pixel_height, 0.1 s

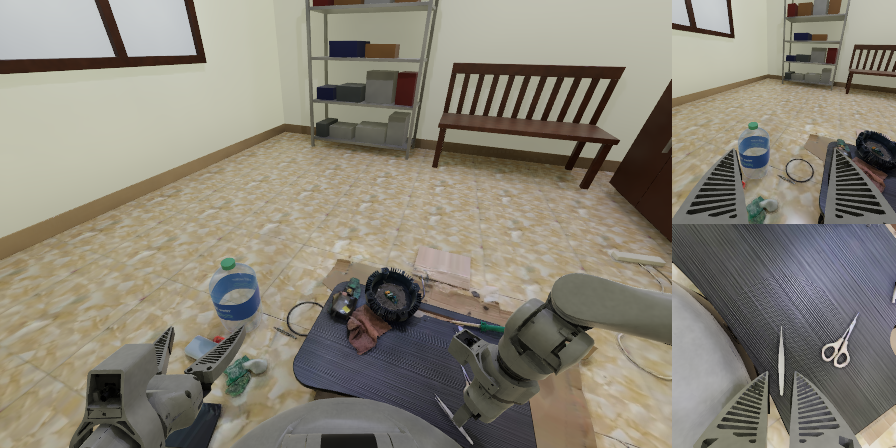R 286 674 268, -4 100 8, 87 0 50, 30. L -230 433 302, 0 34 94, 100 -3 1, 119. Base. Camera 727, 0 55 84, 100 -1 0

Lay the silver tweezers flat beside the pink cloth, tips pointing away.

R460414042500500500496 L206333294 B500500500
